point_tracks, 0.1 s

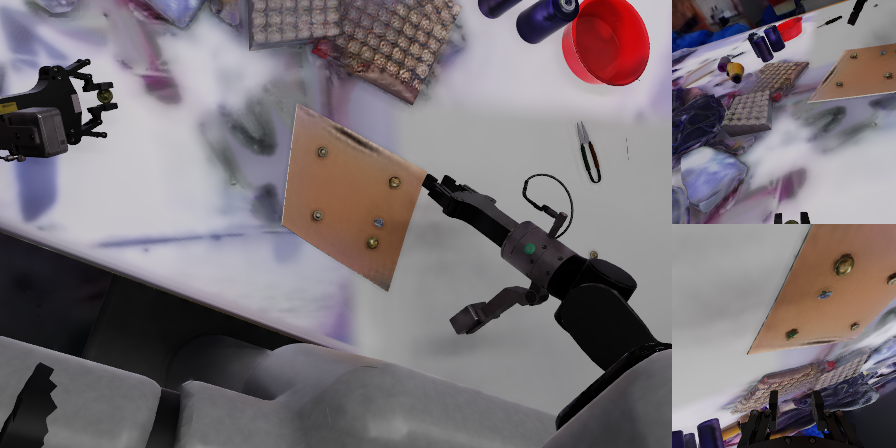R 144 -52 892, -58 -53 62, -73 1 -68, 32. L -281 -152 788, 62 -32 72, 11 94 33, 17. Camera 867, 33 -11 -94
0: (507.4, 233.8, 0.818)
1: (453.6, 186.5, 0.910)
2: (430.0, 185.3, 0.874)
10: (4.0, 117.6, 0.702)
11: (105.4, 112.7, 0.794)
12: (98.4, 81.5, 0.782)

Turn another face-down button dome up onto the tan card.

0: (529.1, 242.1, 0.826)
1: (470.9, 195.9, 0.917)
2: (451.7, 190.5, 0.878)
10: (23.2, 116.9, 0.701)
11: (121.5, 111.8, 0.793)
12: (119.0, 86.5, 0.781)
